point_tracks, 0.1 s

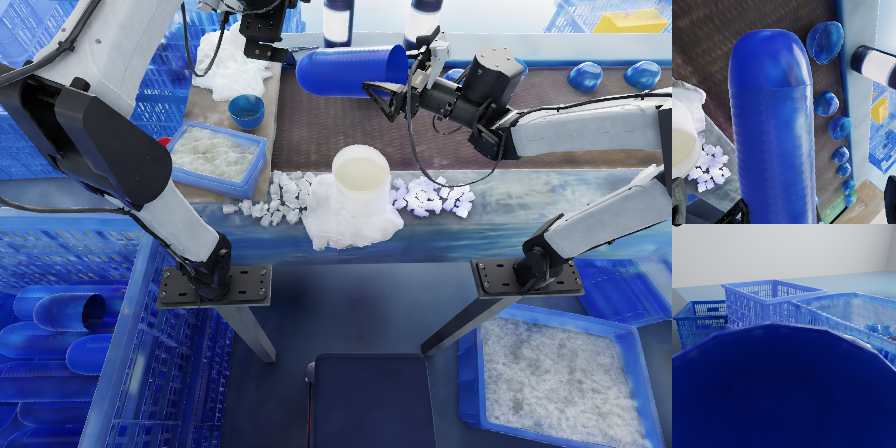R 81 -270 633, -86 -45 21, 50 -75 43, 87. L -65 -308 561, 35 -1 94, 25 -96 -11, 98. Camera 665, 3 -50 -87
0: (443.6, 98.7, 0.607)
1: (367.5, 90.7, 0.610)
2: (394.0, 57.1, 0.656)
10: (252.2, -17.1, 0.449)
11: (304.3, -8.1, 0.555)
12: (286.7, 67.5, 0.568)

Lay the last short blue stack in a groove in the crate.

0: (431.9, 91.9, 0.606)
1: (358.2, 78.4, 0.597)
2: (381.1, 44.3, 0.631)
10: (252.4, -16.4, 0.449)
11: (304.6, -7.0, 0.555)
12: (286.6, 68.7, 0.567)
